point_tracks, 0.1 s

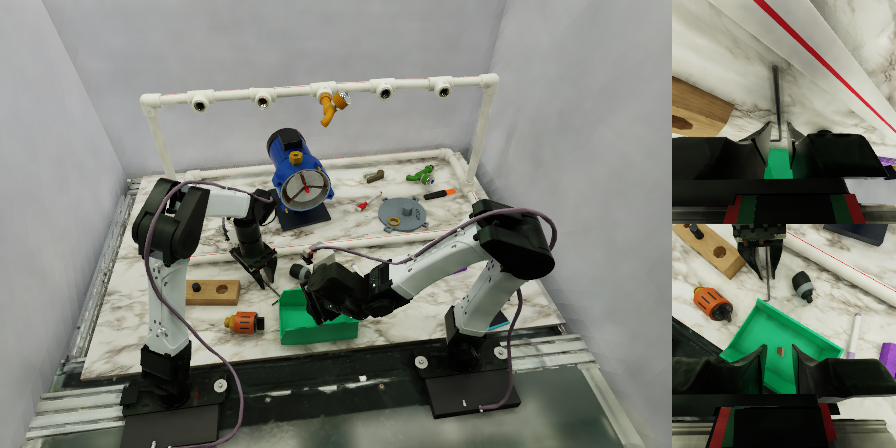R -41 177 969, -53 -3 84, 77 -44 47, 35. L -185 145 1105, 1 71 70, 73 -49 49, 23. Camera 886, 0 -72 -70
0: (347.2, 312.8, 0.868)
1: (308.2, 308.3, 0.956)
2: (327.3, 295.5, 0.982)
10: (258.6, 248.5, 1.021)
11: (271.6, 275.1, 1.115)
12: (258.0, 284.3, 1.094)

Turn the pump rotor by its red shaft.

0: (347.4, 312.7, 0.868)
1: (308.7, 308.0, 0.957)
2: (328.0, 295.1, 0.982)
10: (258.6, 248.4, 1.021)
11: (271.6, 275.0, 1.115)
12: (257.9, 284.3, 1.094)
